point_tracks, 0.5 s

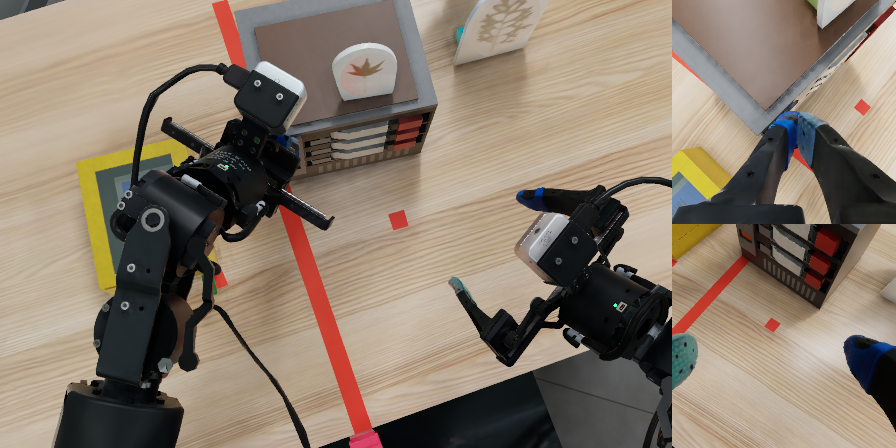R 141 15 666, -62 -42 66, 63 -77 11, 92. L -46 -73 682, 36 -38 85, 85 52 -13, 0. Camera 817, 0 -22 -98
0: (604.0, 305.3, 0.587)
1: (452.4, 288.4, 0.660)
2: (527.6, 193.4, 0.672)
10: (224.1, 189.3, 0.580)
11: (296.0, 151.4, 0.681)
12: (278.1, 140.6, 0.684)

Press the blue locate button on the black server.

10: (208.0, 210.3, 0.558)
11: (279.1, 163.2, 0.660)
12: (259.8, 153.2, 0.662)
